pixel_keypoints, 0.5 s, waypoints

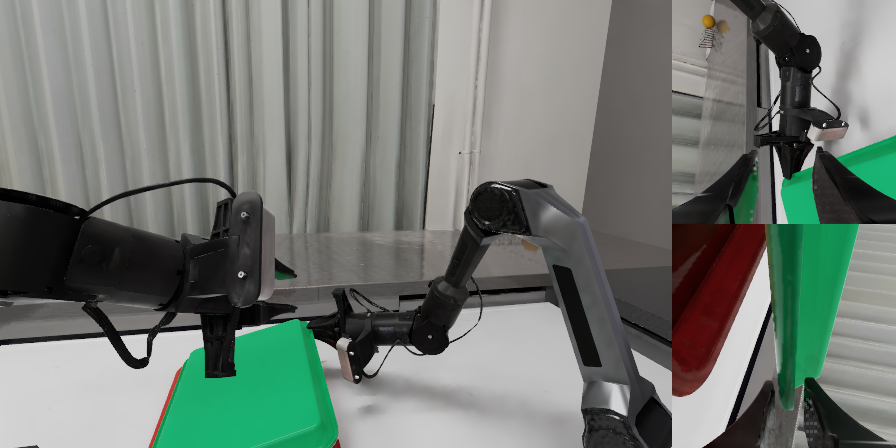R -42 201 693, -91 11 40, -22 -94 -25, 14. L -55 69 384, 60 23 76, 5 94 -33, 31. Camera 434, 0 -98 -21

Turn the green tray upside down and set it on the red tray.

R536660499482678507476661508 L343577500449638498448559502
